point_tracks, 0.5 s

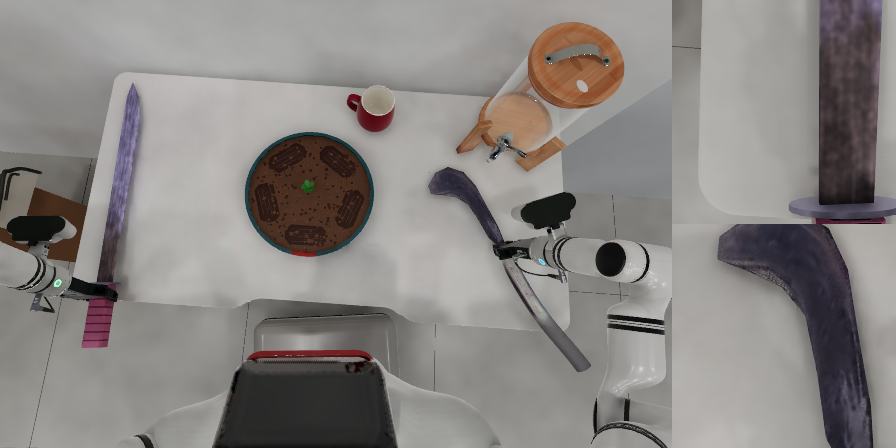R 381 52 824, -7 1 100, 96 -28 7, 24. L -510 159 791, 1 39 92, 100 -2 0, 41. Camera 859, 1 -20 -98
0: (537.0, 250.5, 0.704)
1: (495.3, 249.8, 0.822)
2: (513.2, 244.3, 0.825)
10: (62.3, 284.0, 0.680)
11: (115.0, 296.8, 0.791)
12: (87.0, 297.2, 0.791)

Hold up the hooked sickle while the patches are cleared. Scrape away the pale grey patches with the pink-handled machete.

0: (532.8, 250.6, 0.718)
1: (497.2, 248.3, 0.837)
2: (505.3, 245.8, 0.838)
10: (61.4, 284.9, 0.696)
11: (103.7, 295.5, 0.808)
12: (94.6, 295.5, 0.808)
